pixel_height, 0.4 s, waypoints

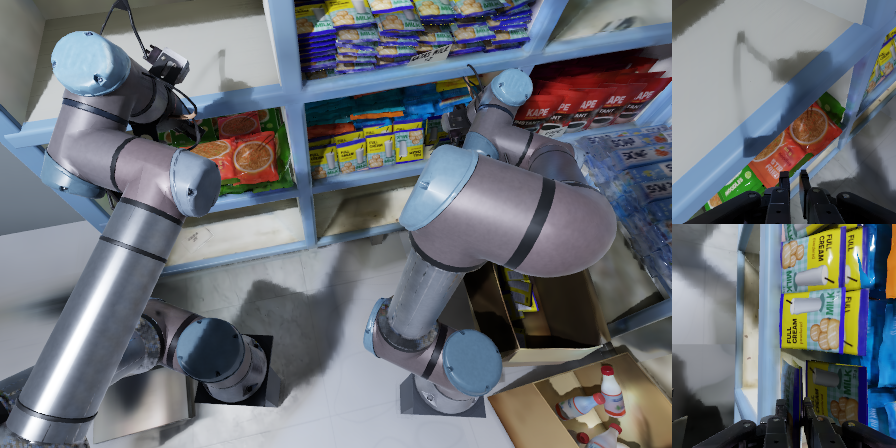R 319 855 741, -10 92 37, -20 -38 90, 17. L -293 595 544, 1 88 47, 85 24 -48, 12. Camera 1346, 0 87 49, 100 0 0

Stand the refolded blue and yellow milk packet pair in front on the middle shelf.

R453139484500500500483 L187128752500500500499
